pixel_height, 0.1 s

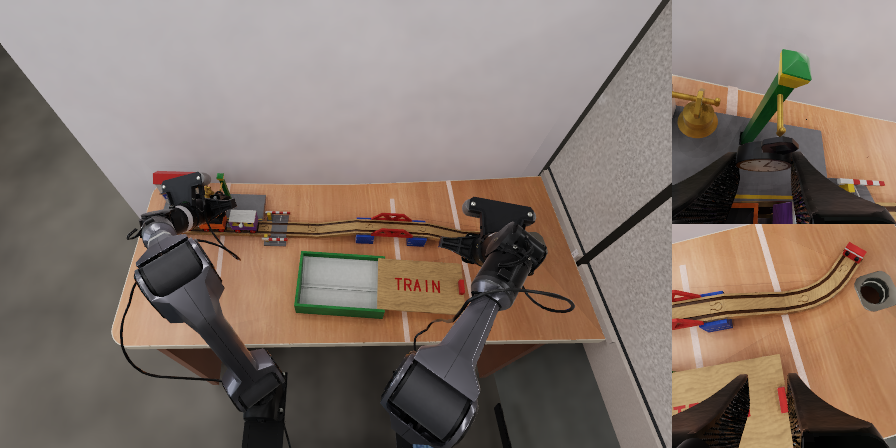R 281 722 362, 10 89 45, 98 0 -22, 24. L -280 841 551, 31 65 70, 92 -39 -4, 33. Camera 921, 0 86 50, 100 0 0

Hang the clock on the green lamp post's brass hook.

R477250199500500500501 L221201081500500500496
